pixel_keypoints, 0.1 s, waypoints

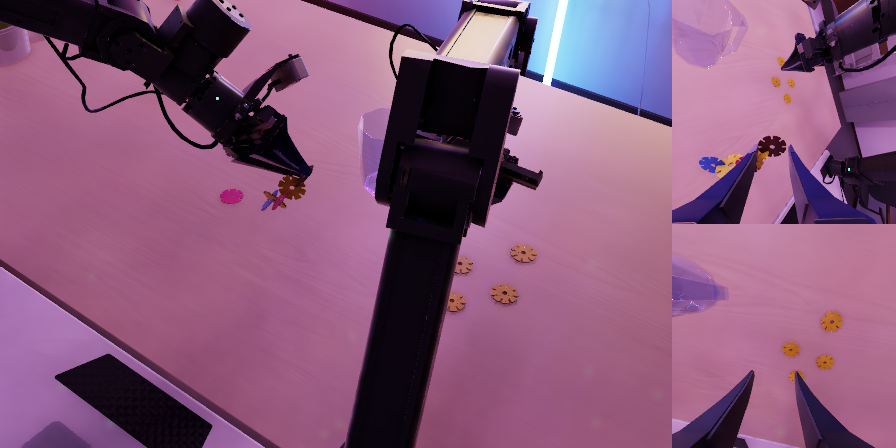R 143 -27 967, -5 67 74, 88 38 -28, 45. L -46 -61 928, 75 60 29, 37 -1 -93, 31. Camera 707, 0 -75 -66

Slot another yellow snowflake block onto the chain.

R643395521601497513654526510 L379318498465413515460415484
